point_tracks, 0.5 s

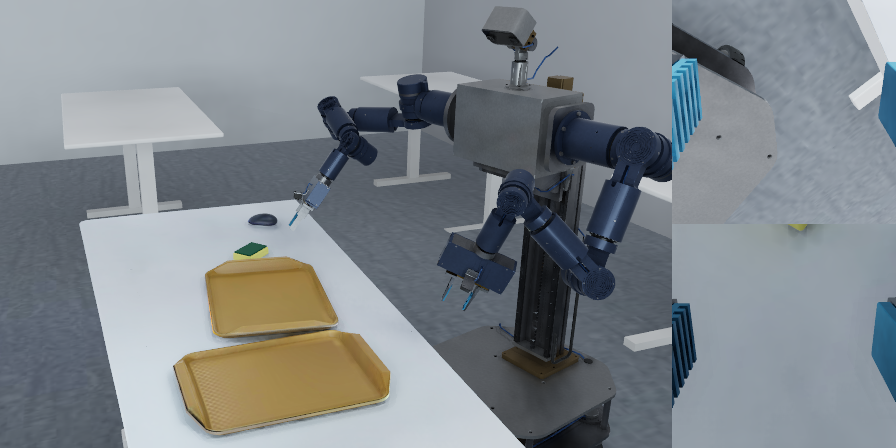R -131 2 2227, -56 82 8, -11 -17 98, 48. L 283 180 1723, -30 75 60, -91 -42 7, 48. Base. Head 0 52. Camera 870, 0 -94 -34
0: (315.2, 192.2, 2.217)
1: (293.9, 226.7, 2.194)
2: (292.7, 222.8, 2.261)
10: (476.4, 263.9, 1.651)
11: (442.4, 294.0, 1.725)
12: (468.7, 306.2, 1.720)
base: (0.000, 0.000, 0.000)
head: (0.000, 0.908)

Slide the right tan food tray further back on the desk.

0: (315.2, 192.2, 2.217)
1: (293.9, 226.6, 2.194)
2: (292.7, 222.8, 2.260)
10: (476.4, 263.8, 1.651)
11: (442.6, 294.0, 1.725)
12: (468.6, 306.1, 1.720)
base: (0.025, -0.005, 0.029)
head: (0.000, 0.906)
